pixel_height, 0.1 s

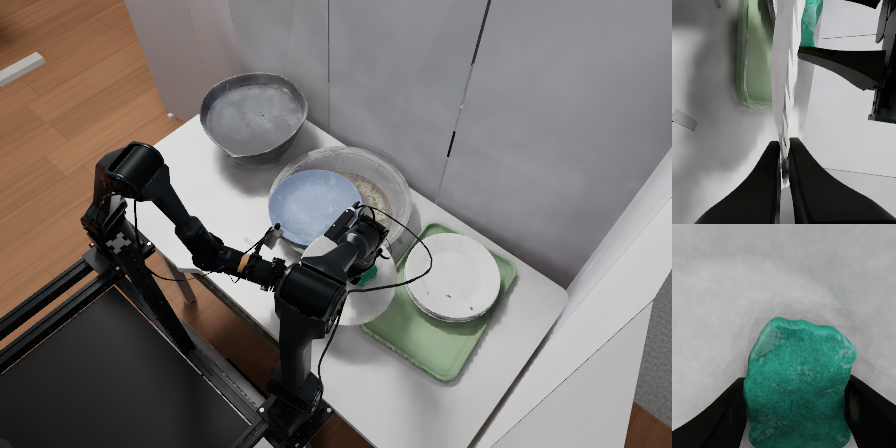R 47 1082 599, -7 98 19, 62 -11 78, 56. L -80 1082 553, 92 34 -19, 32 -94 -13, 5. Camera 1198, 0 83 55, 100 0 0

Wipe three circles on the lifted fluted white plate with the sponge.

R356266117501500500484 L302285115500500500495
